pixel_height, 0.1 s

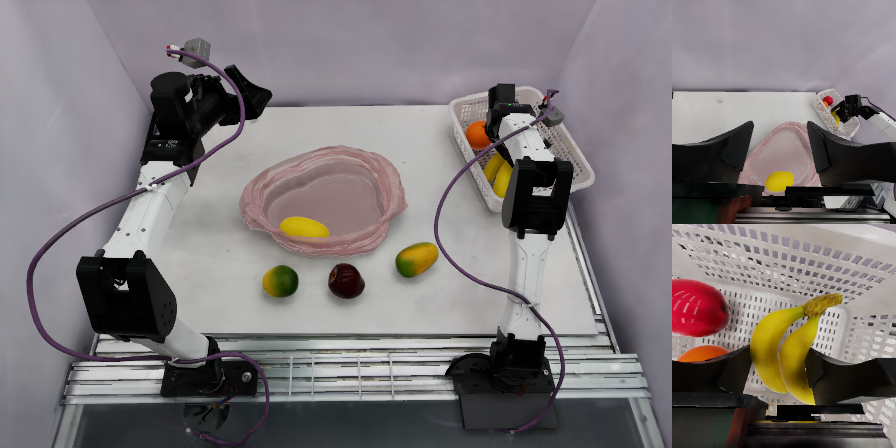R 445 902 726, 66 70 26, 39 -2 -92, 75. L -195 612 663, 42 15 89, 84 -43 -32, 84. Camera 958, -3 86 51, 100 3 0

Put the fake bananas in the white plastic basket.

R519156061501500501483 L249095347
